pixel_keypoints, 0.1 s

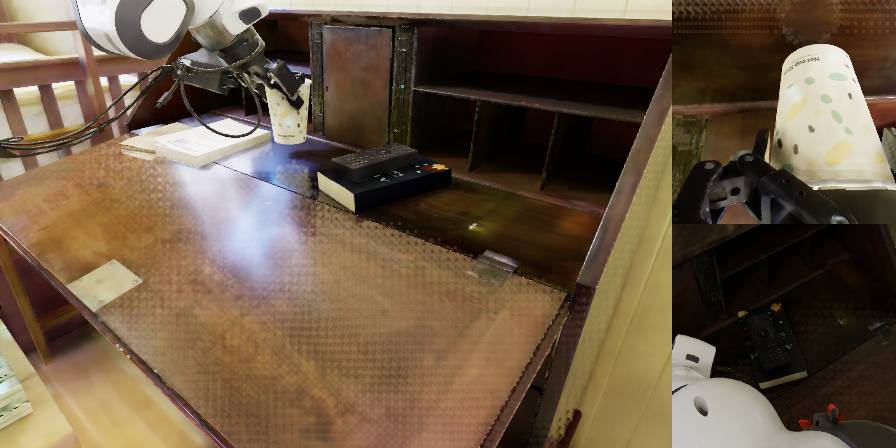R -96 -227 821, 46 45 76, -71 -33 62, 79. Camera 281, -1 -88 -47

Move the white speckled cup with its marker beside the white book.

R393243485452323490420312485
